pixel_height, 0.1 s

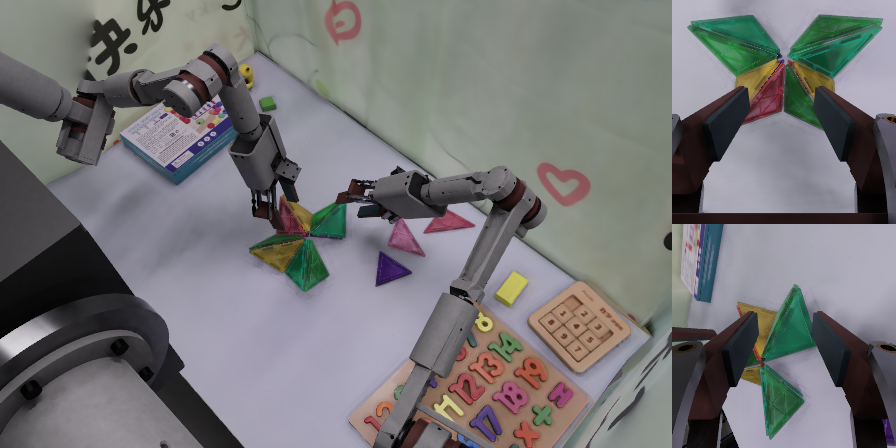R 23 811 561, -58 71 39, 74 66 -10, 44. L -95 792 536, 18 98 -6, -34 1 -94, 53. Camera 892, -1 84 54, 100 1 0

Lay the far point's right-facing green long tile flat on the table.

R353205081500500500499 L285211100500500500501
